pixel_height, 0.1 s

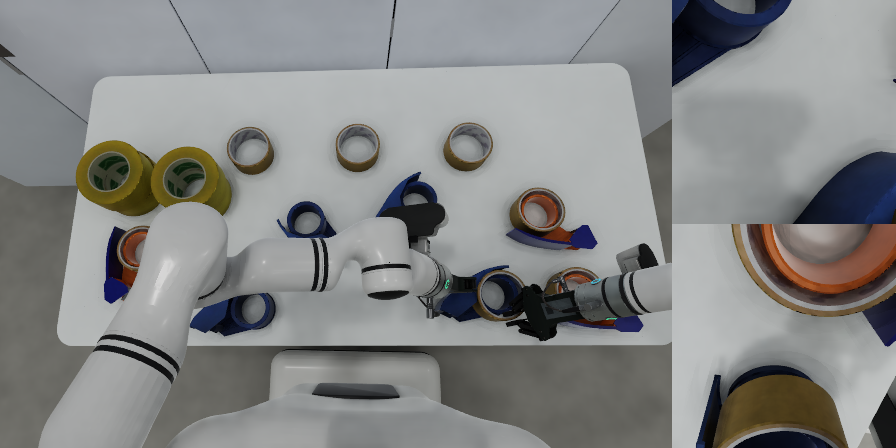R 276 778 21, -51 85 -14, 24 -1 -97, 6. L 184 776 75, 45 89 0, 89 -45 -1, 0. Camera 849, -4 97 24, 100 4 0

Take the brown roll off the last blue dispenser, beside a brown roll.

R516314102501500501494 L455288070500500501500
